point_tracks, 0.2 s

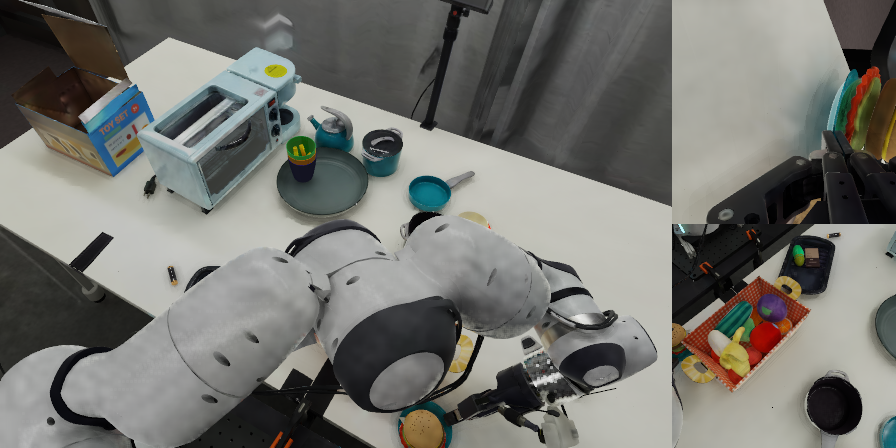R 214 360 769, -74 55 38, -60 -32 -73, 4. Camera 871, 0 -60 -80
0: (510.7, 392.9, 0.724)
1: (454.5, 418.7, 0.778)
2: (449.4, 419.0, 0.761)

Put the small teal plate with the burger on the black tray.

0: (518.9, 393.0, 0.719)
1: (460.8, 420.4, 0.766)
2: (456.9, 420.6, 0.751)
